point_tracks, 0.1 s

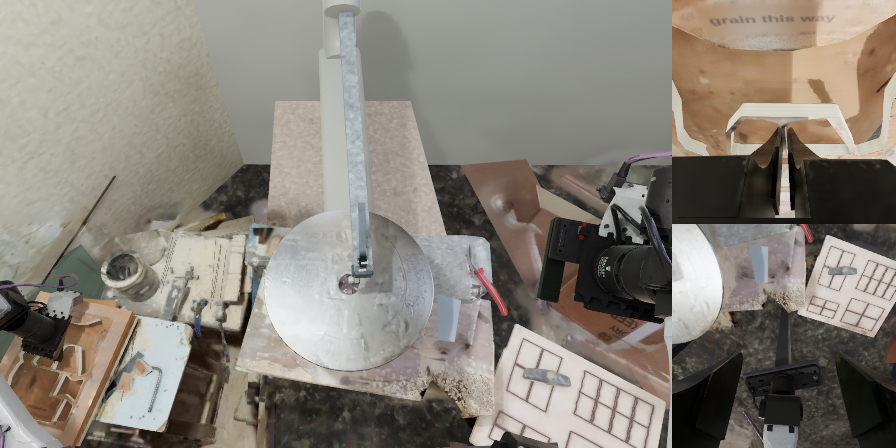R 319 92 588, 7 5 100, 98 19 -8, 87. L -670 317 1062, 2 48 88, 98 18 -12, 4. Camera 1184, 1 -45 -89
0: (627.4, 305.0, 0.469)
1: (534.4, 284.8, 0.592)
2: (616.0, 301.3, 0.584)
10: (26.6, 343.3, 0.957)
11: (62.7, 356.3, 1.061)
12: (53.6, 354.1, 1.064)

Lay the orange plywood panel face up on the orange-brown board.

0: (627.5, 305.0, 0.469)
1: (534.4, 284.8, 0.593)
2: (616.3, 301.4, 0.584)
10: (28.5, 343.9, 0.970)
11: (62.4, 355.2, 1.076)
12: (54.9, 353.4, 1.078)
